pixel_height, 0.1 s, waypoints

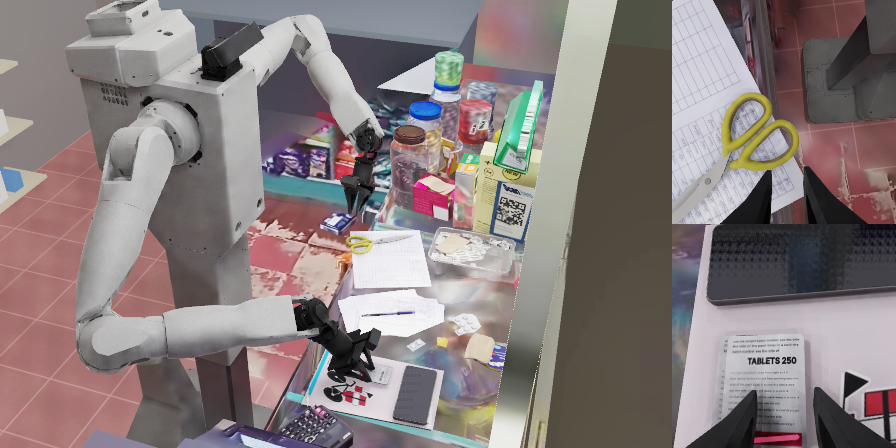R 75 1249 1211, 65 76 -9, -28 13 -95, 35. L 53 1180 1790, -21 87 -45, -90 1 44, 19. Base. Head 0 59. Camera 1284, 0 56 83, 100 0 0

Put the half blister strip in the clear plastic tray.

R368373033500500500496 L354211104500500500501 B500500499
